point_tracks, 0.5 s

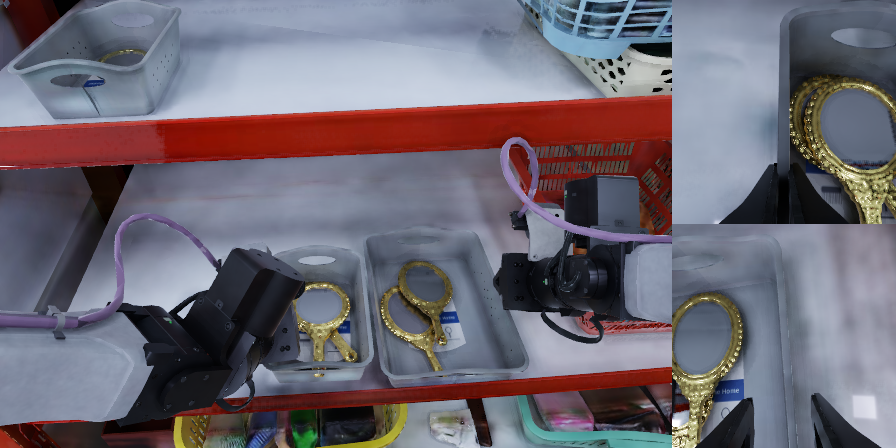R 236 79 607, -11 13 99, 99 5 10, 29. L -87 121 578, 9 0 100, 98 -16 -9, 4. Camera 566, -3 -74 -67
0: (566.6, 282.5, 0.489)
1: (494.4, 282.0, 0.605)
2: (529.5, 283.1, 0.610)
10: (239.5, 343.6, 0.458)
11: (276.8, 317.5, 0.577)
12: (258.5, 320.1, 0.579)

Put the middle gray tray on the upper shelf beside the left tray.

0: (566.3, 282.7, 0.489)
1: (494.2, 282.2, 0.605)
2: (529.5, 283.4, 0.610)
10: (193.6, 319.6, 0.402)
11: (254.8, 309.8, 0.517)
12: (238.4, 309.2, 0.521)
